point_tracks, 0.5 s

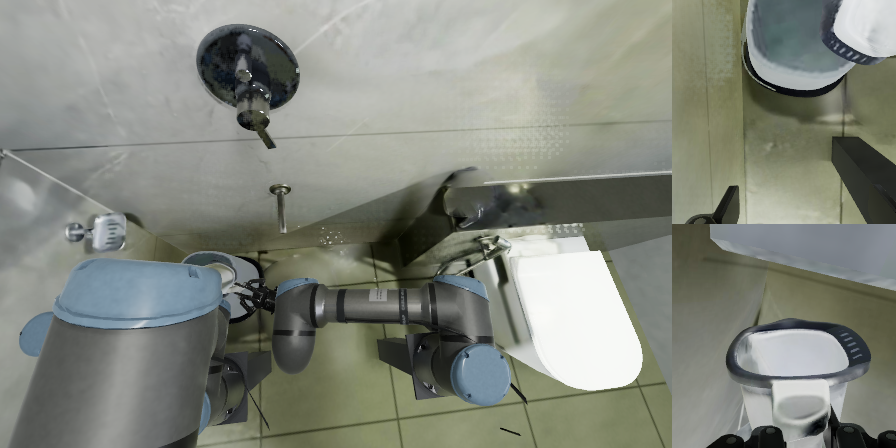R -363 234 1020, -92 -37 -12, -36 93 -11, 26. L -519 298 774, -6 35 93, 99 -8 9, 87. Camera 1457, 6 -35 -94
0: (267.7, 299.5, 1.035)
1: (239.0, 282.2, 1.022)
2: (233.9, 294.4, 1.017)
10: (119.1, 332.1, 0.662)
11: (168.3, 329.5, 0.779)
12: (127.7, 333.8, 0.769)

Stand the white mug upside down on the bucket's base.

0: (260.1, 293.8, 1.054)
1: (229.6, 281.5, 1.036)
2: (227.5, 286.9, 1.031)
10: (119.2, 332.1, 0.662)
11: (168.5, 329.5, 0.779)
12: (127.7, 333.8, 0.770)
